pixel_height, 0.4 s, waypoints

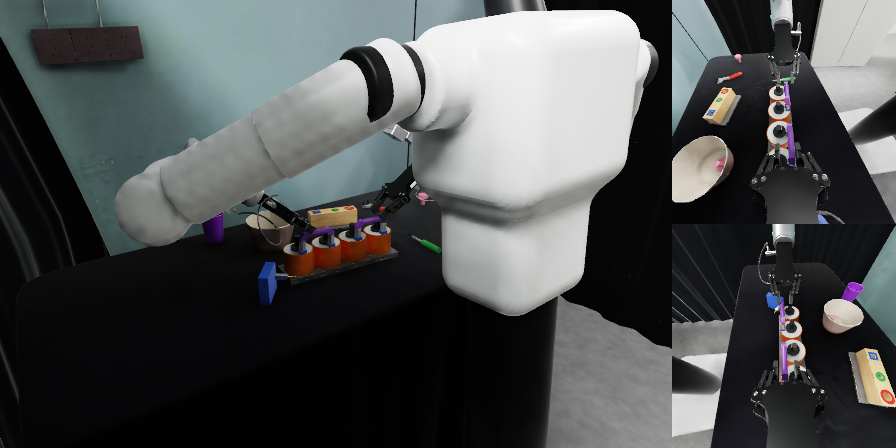R 99 395 1029, -70 61 -37, -48 -2 88, 30. L -72 395 941, 67 64 37, 46 2 -89, 30. Camera 525, 0 39 92, 100 1 0

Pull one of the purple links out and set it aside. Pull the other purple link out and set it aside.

R370220112500500500499 L317231113500499499499
